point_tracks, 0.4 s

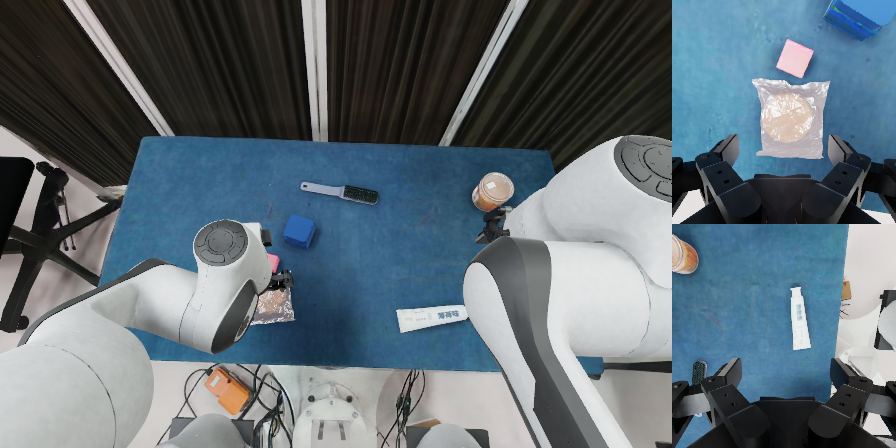R 243 71 579, -1 35 94, -1 94 -35, 85. L -163 143 777, -4 36 93, 99 -12 8, 85. Camera 883, 2 -36 -93
0: (524.3, 246.3, 0.466)
1: (482.4, 237.3, 0.597)
2: (491.3, 300.9, 0.560)
10: (250.7, 277.5, 0.665)
11: (285.2, 286.7, 0.781)
12: (236.6, 293.1, 0.772)

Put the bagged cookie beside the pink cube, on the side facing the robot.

10: (250.9, 279.3, 0.661)
11: (286.8, 288.2, 0.776)
12: (238.1, 294.6, 0.770)
